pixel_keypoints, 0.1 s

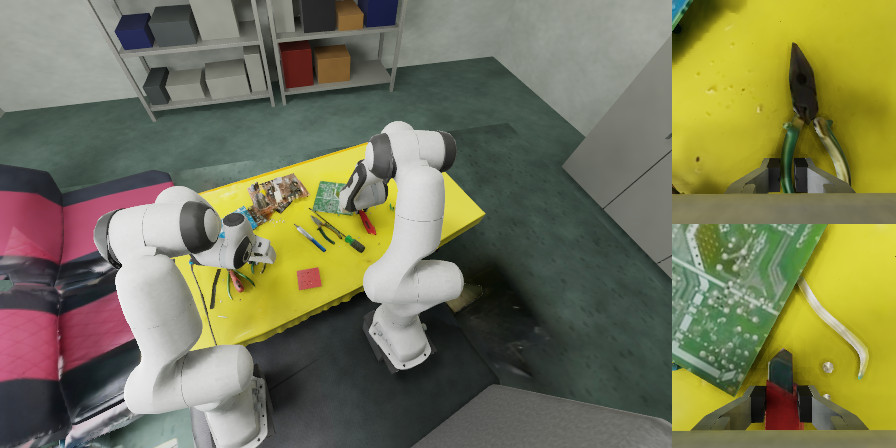R 114 -61 1318, 0 59 81, 94 -27 20, 25. L -334 152 1179, 0 59 81, 99 12 -9, 12. Camera 1056, 0 -59 -81

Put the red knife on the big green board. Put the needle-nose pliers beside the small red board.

R526446484523474487527473484 L410527479420553481415552480
